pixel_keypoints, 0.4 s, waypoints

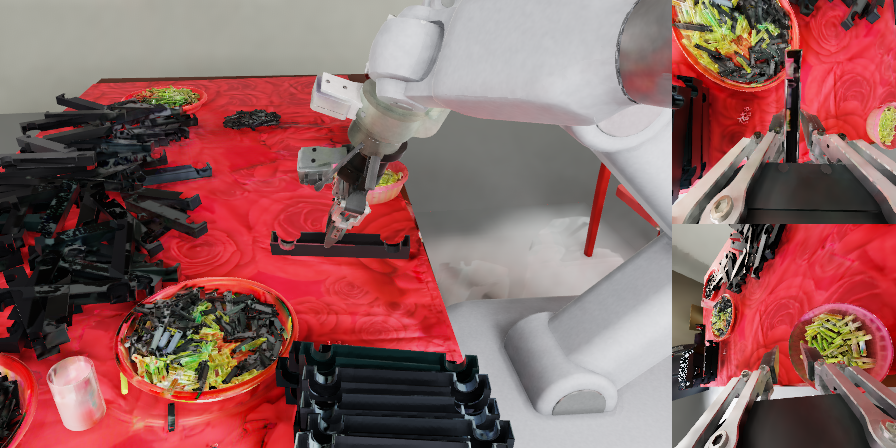R 67 -173 1128, -51 86 1, 3 1 100, 33. L -9 17 781, -32 63 71, 4 -73 68, 22. Camera 551, 0 -87 -50

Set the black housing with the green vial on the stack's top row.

R579299587549369614549367604 L570478359534592337533607348
